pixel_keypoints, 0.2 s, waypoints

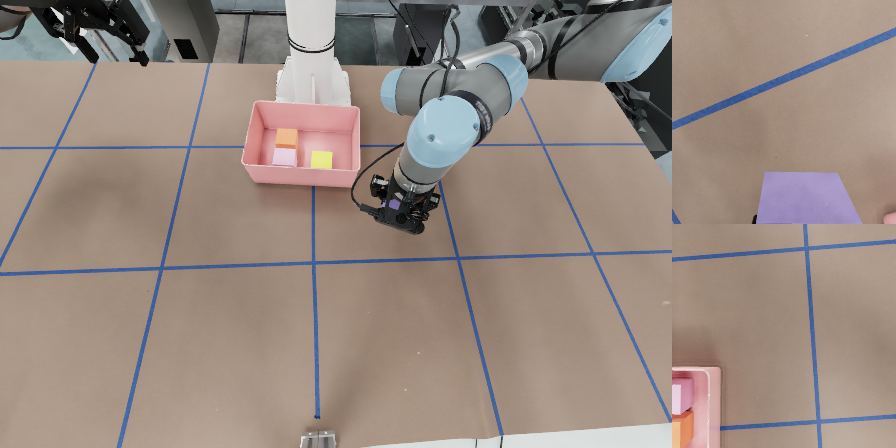R -394 -296 490, -5 41 91, -100 -4 -3, 88. L 141 -45 624, 3 23 97, -94 -33 10, 59. Camera 698, 5 -41 -91

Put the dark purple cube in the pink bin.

R230143500 L557382460538419464555425473
